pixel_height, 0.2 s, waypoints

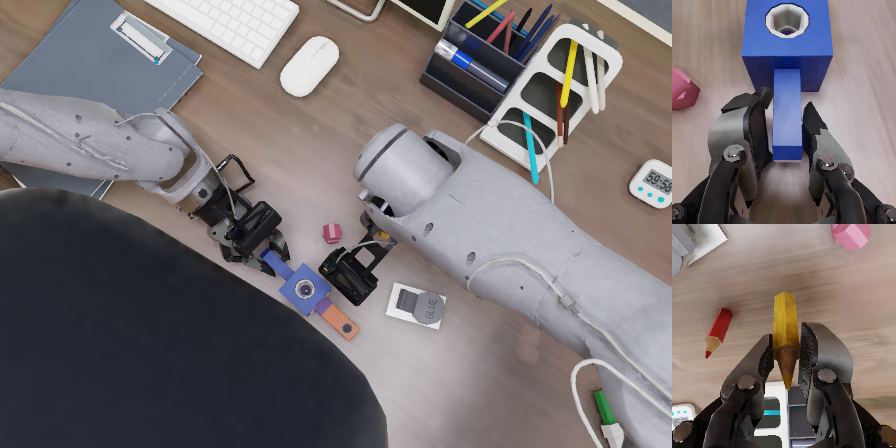R 72 842 152, -1 100 -1, -73 0 68, 18. L -92 942 108, 66 47 -59, -67 0 -74, 19. Camera 967, 0 98 18, 100 0 0

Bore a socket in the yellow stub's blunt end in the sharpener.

R408210115500482499482 L276263025500500500481
